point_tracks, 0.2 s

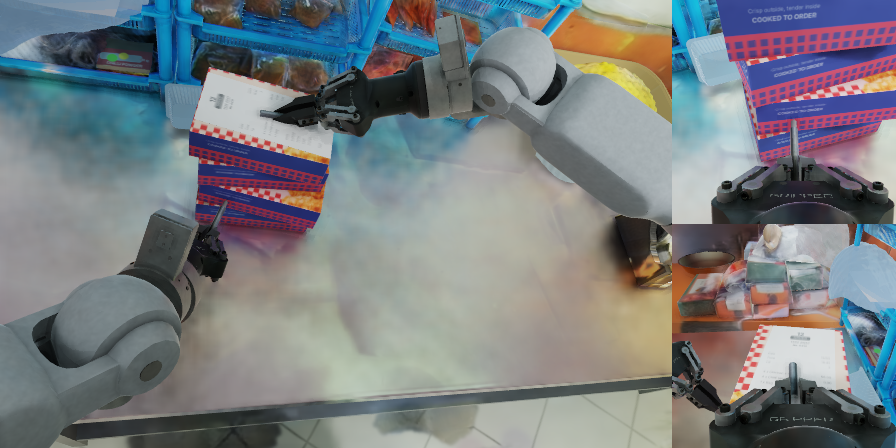R -73 -143 640, -97 12 20, -2 -89 46, 9. L -175 7 688, 3 -30 96, 92 37 9, 7. Camera 714, 27 -45 -85
0: (370.1, 99.4, 0.616)
1: (279.8, 124.2, 0.634)
2: (280.5, 106.7, 0.647)
10: (184.4, 260.0, 0.573)
11: (221.0, 232.5, 0.689)
12: (202.8, 225.3, 0.686)

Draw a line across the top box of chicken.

0: (368.9, 102.7, 0.619)
1: (279.5, 125.6, 0.640)
2: (279.9, 113.7, 0.649)
10: (197.4, 258.9, 0.576)
11: (229.4, 230.1, 0.691)
12: (216.1, 224.9, 0.689)
